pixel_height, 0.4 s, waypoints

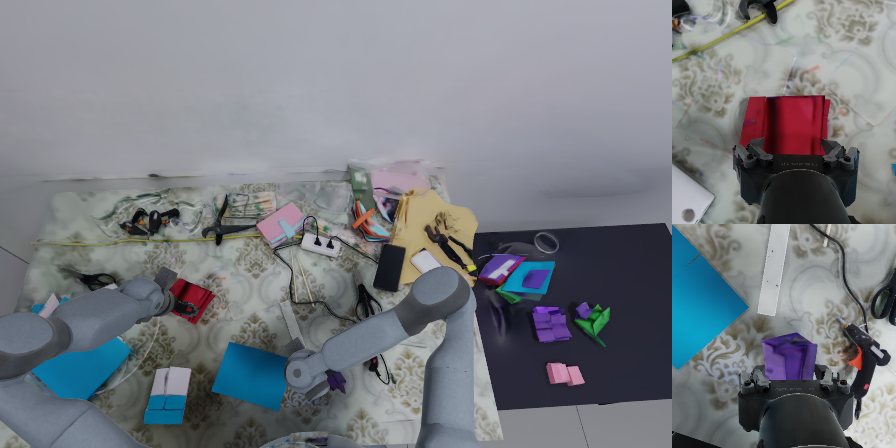R -23 1235 181, 16 98 13, 83 -21 53, 70. L -466 1228 385, 2 97 25, 91 8 -40, 87. Camera 1321, 0 88 48, 100 0 0

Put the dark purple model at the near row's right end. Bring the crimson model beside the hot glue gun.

R326371124501500501493 L183301128500500499492
